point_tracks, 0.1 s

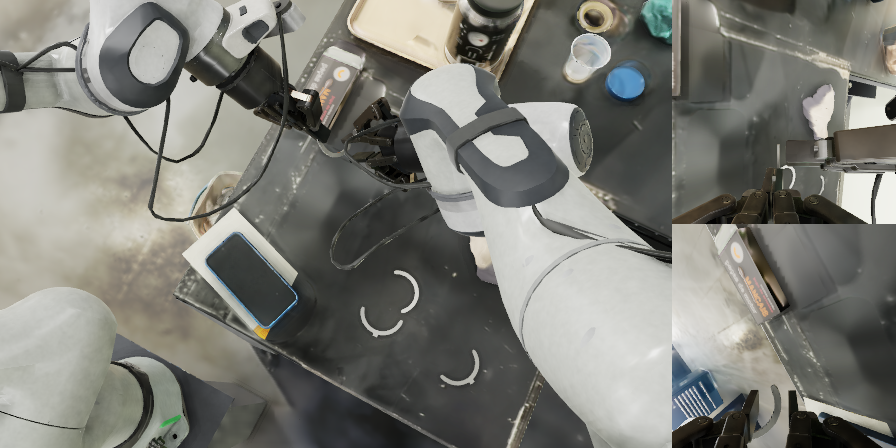R 28 -112 908, -64 -6 76, 39 84 39, 28. L -23 -131 889, 65 44 62, 67 7 -74, 3. Camera 1009, 0 -26 -97
0: (415.5, 144.5, 0.816)
1: (349.1, 133.4, 0.899)
2: (361.2, 162.0, 0.917)
10: (260.1, 84.5, 0.815)
11: (325.4, 132.6, 0.881)
12: (315.2, 133.3, 0.898)

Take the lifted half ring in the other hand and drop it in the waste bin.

0: (413.2, 145.8, 0.818)
1: (347.0, 134.9, 0.900)
2: (359.1, 163.4, 0.918)
10: (263.2, 82.3, 0.813)
11: (328.1, 130.7, 0.879)
12: (319.0, 131.3, 0.895)
